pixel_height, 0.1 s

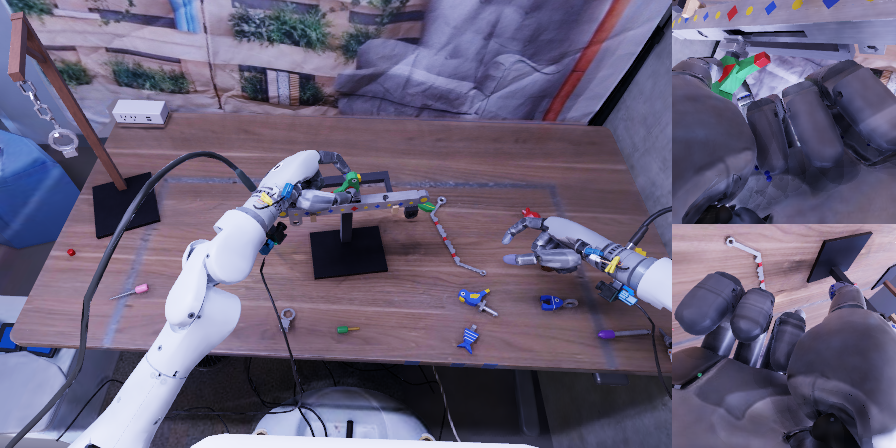R 328 697 434, -75 66 2, -23 -24 -94, 38, tips -52 -140 241, -48 -186 240, -19 -135 143, 4 -133 146, 21 -137 140. L 30 589 502, 69 71 15, -18 -4 98, 11, tips -75 156 213, -77 177 215, -35 141 113, -14 141 110, 7 145 107. Camera 881, 0 81 58, 100 0 0

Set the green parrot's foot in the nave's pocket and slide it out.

R509251184500500500502t500500500i500500500 L353188288500500500489t500500500i500501500
